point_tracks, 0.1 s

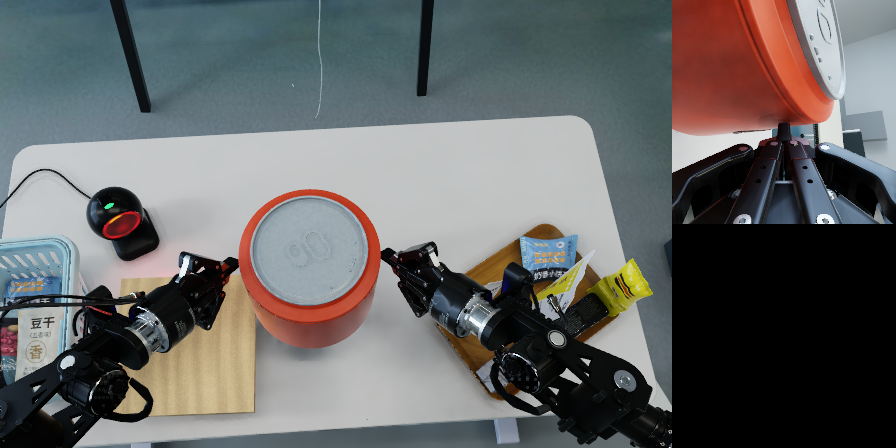R 78 46 955, -63 -44 63, -4 -80 -60, 0. L -153 59 948, 53 -47 71, -4 -85 -53, 0. Camera 1068, 0 -39 -92
0: (450.4, 298.0, 0.879)
1: (389.2, 261.0, 0.961)
2: (389.4, 250.4, 0.949)
10: (172.3, 311.3, 0.862)
11: (229.7, 259.2, 0.942)
12: (231.4, 270.5, 0.953)

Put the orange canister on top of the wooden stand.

0: (425.6, 299.9, 0.863)
1: (359.2, 264.4, 0.937)
2: (359.0, 254.0, 0.924)
10: (172.3, 314.9, 0.848)
11: (235.9, 261.9, 0.920)
12: (237.8, 273.1, 0.931)
